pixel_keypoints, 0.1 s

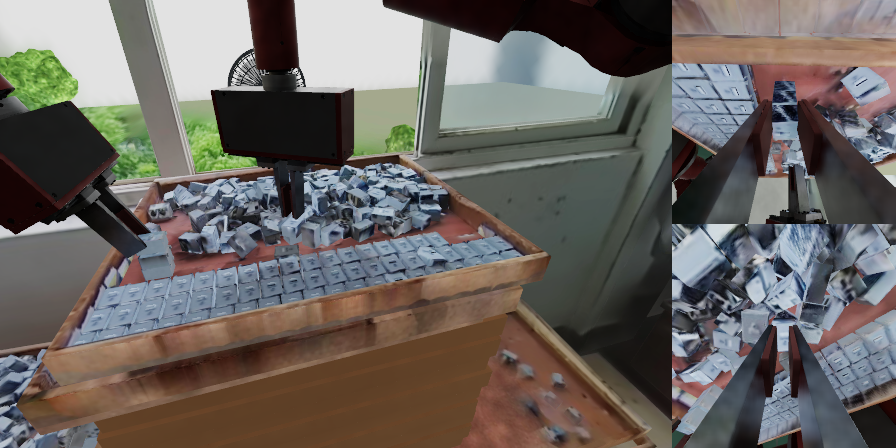R -58 -24 429, 3 87 49, 93 15 -33, 9. L -233 16 366, 42 74 53, -26 -46 85, 19. Base. Head -14 30. Camera 223, -2 -87 -49

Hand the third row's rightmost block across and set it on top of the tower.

R447337500450473497464477503 L204389504301517482297530527 B500500500 E500500
